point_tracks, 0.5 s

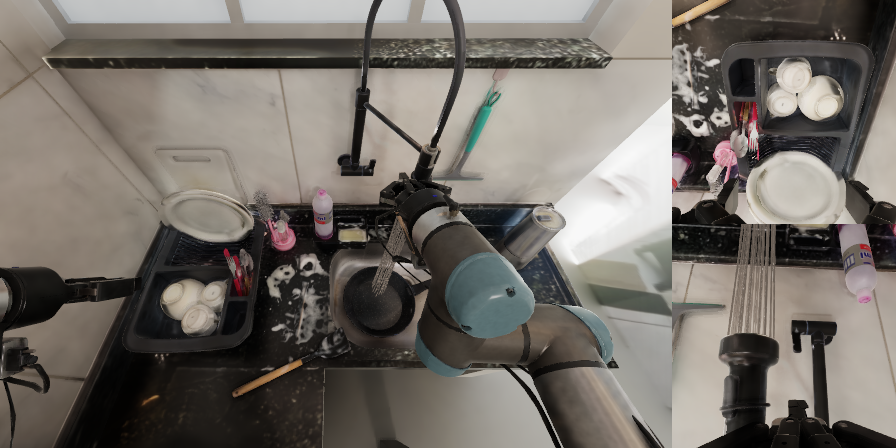R 133 -88 512, -7 -54 84, -100 6 -4, 0. L -396 106 461, 2 10 99, -100 2 1, 88. Camera 866, 0 -57 -82
0: (424.6, 209.9, 0.411)
1: (408.2, 179.6, 0.512)
2: (398.2, 180.1, 0.512)
10: (35.8, 294.7, 0.342)
11: (84.9, 283.8, 0.462)
12: (144.2, 282.9, 0.461)

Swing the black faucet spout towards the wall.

0: (465.3, 179.2, 0.454)
1: (436.8, 155.1, 0.552)
2: (428.0, 156.3, 0.550)
